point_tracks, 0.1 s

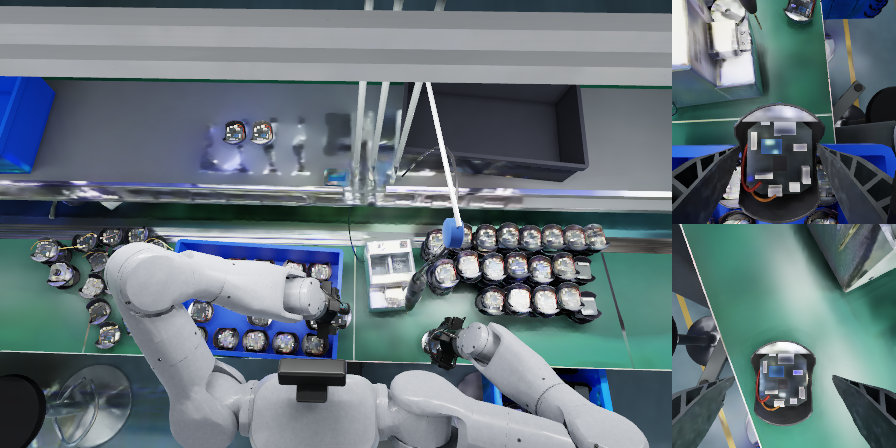R 290 342 1138, -24 24 94, 38 -87 32, 79. L 0 246 1058, 37 35 86, -6 94 -35, 64. Camera 1254, -1 -35 -94
0: (458.0, 344.0, 1.025)
1: (430.8, 358.7, 1.122)
2: (441.1, 325.7, 1.153)
10: (318.0, 307.9, 0.955)
11: (335.1, 331.2, 1.044)
12: (337.0, 299.5, 1.073)

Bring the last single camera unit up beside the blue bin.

0: (458.0, 344.0, 1.025)
1: (430.7, 358.9, 1.122)
2: (441.1, 325.6, 1.153)
10: (303.4, 302.8, 0.960)
11: (322.1, 323.5, 1.051)
12: (323.8, 297.2, 1.075)
